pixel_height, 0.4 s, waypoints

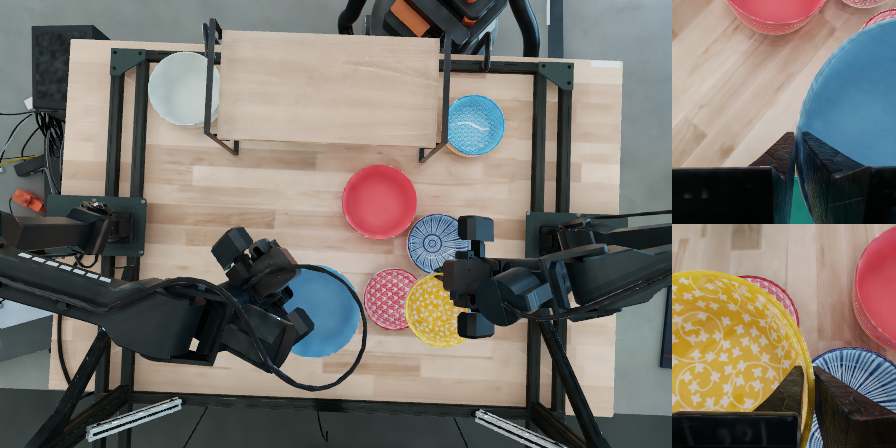R 177 637 -71, -54 84 -5, 4 8 100, 5. L -87 595 -69, 39 90 16, 61 -13 -78, 4. Camera 799, -1 100 2, 100 1 0

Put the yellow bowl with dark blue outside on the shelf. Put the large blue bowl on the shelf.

R444183231500544500495 L252182259499471502496
